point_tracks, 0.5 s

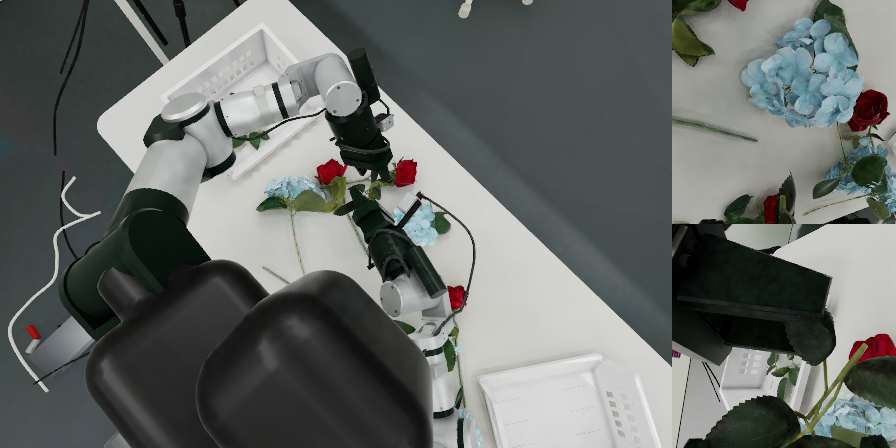R 59 -52 829, -38 -77 51, 48 31 82, 65. L 83 -117 844, 36 57 74, 77 27 -58, 50. Camera 1056, 0 -18 -98
0: (386.4, 243.6, 0.767)
1: (354.1, 193.5, 0.794)
2: (370.2, 207.3, 0.864)
10: (355.7, 132.9, 0.755)
11: (385.7, 175.3, 0.824)
12: (360.1, 169.6, 0.864)

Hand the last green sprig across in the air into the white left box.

0: (386.5, 243.5, 0.767)
1: (358.2, 197.0, 0.811)
2: (366.6, 204.1, 0.847)
10: (356.6, 136.4, 0.762)
11: (386.1, 178.2, 0.831)
12: (360.9, 172.5, 0.871)
